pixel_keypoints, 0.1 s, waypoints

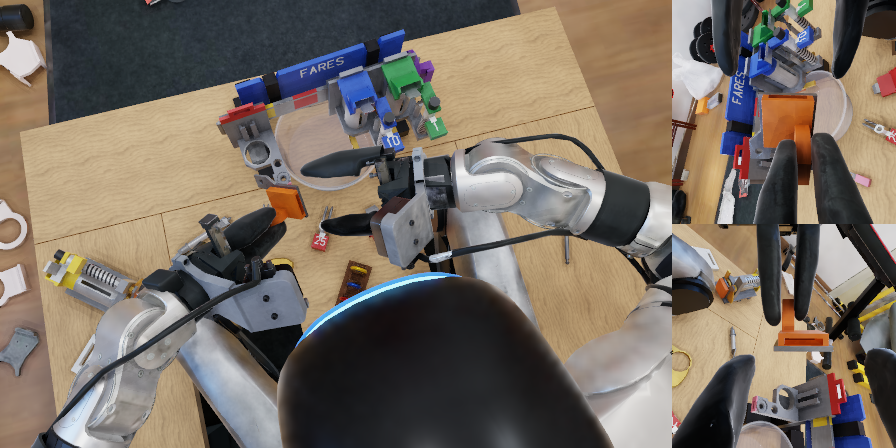R -12 -29 524, -95 10 31, -26 -81 -53, 61. L -70 -1 532, 55 -58 61, 26 80 53, 9. Camera 942, 0 -22 -97

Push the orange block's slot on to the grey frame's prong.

R590442515485507511464416517 L350614499436510496430486505
